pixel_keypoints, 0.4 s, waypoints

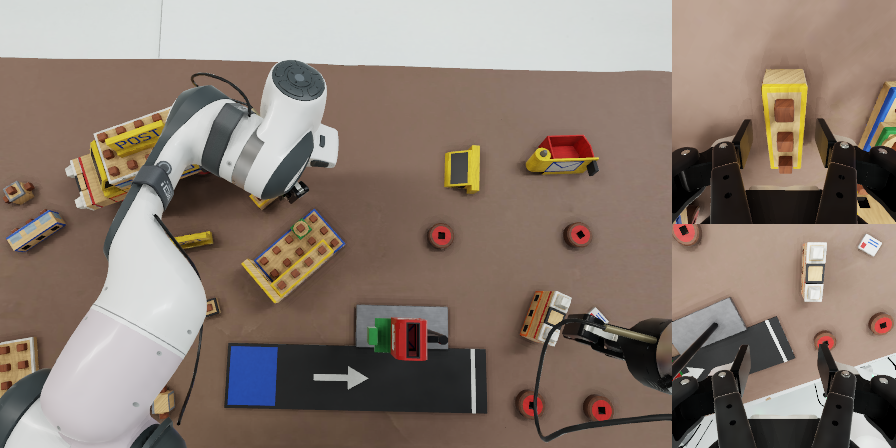R 341 155 579, -2 15 99, 91 40 -4, 57. L -123 -78 865, -23 30 93, 64 76 -9, 58. Camera 878, 2 -15 -99

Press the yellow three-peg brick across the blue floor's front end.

R821693500726654501782692500 L444405504451467503424421504
